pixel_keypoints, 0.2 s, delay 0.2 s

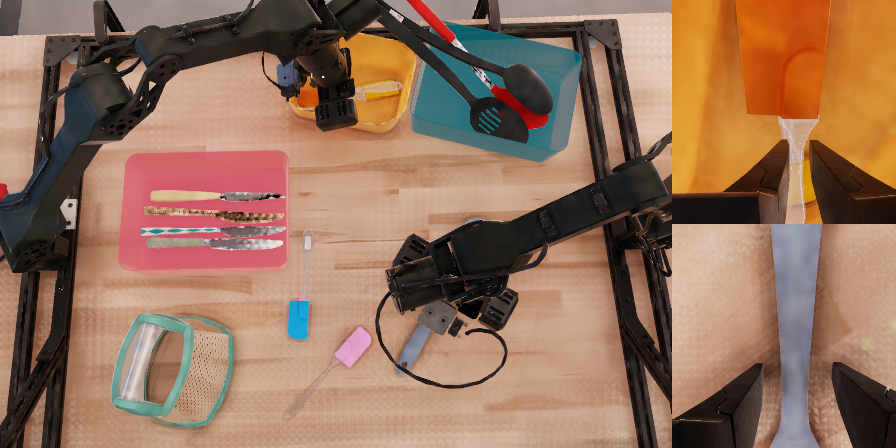R 169 101 931, 1 27 96, -86 -50 15, 34. L 15 -222 1000, 29 17 94, -11 -97 20, 9. Camera 936, 0 -28 -96

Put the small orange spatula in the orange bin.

R624575500614603503604593498 L487254500508282501511318498
